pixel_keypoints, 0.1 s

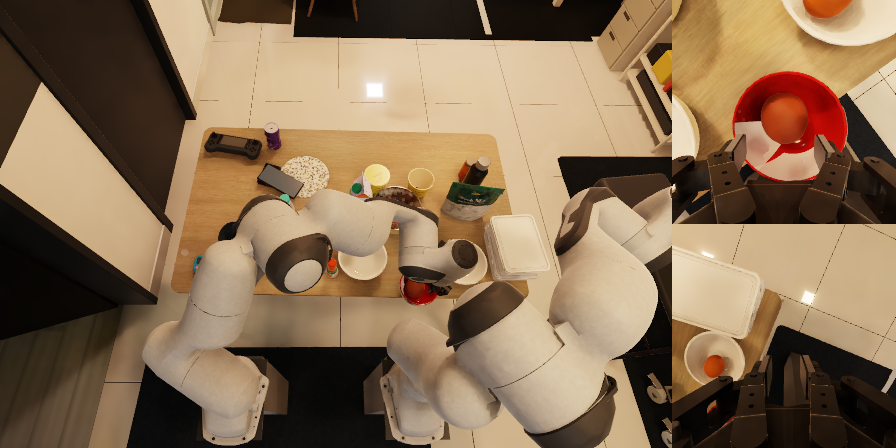R 607 107 959, -1 45 89, 37 83 -41, 26. L 264 178 1191, -9 34 94, 76 63 -15, 58. Camera 1257, 2 -45 -89

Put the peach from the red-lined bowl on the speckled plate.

R774536500736550502749579498 L597575508593598508576577507
